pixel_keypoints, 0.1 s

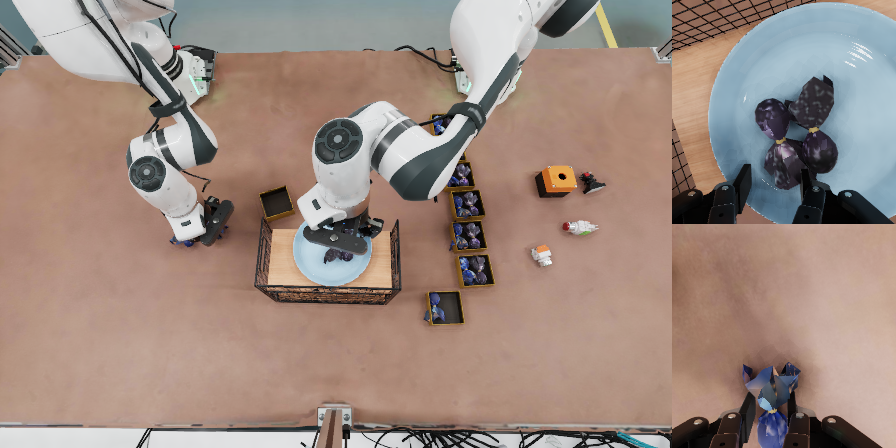R -358 12 977, 2 33 95, -41 86 -29, 30. L 39 22 790, 9 39 92, -95 -25 20, 45. Camera 934, -2 -35 -94

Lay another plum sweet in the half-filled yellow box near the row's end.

R364486508384500505376518507 L511498501497522499524527509
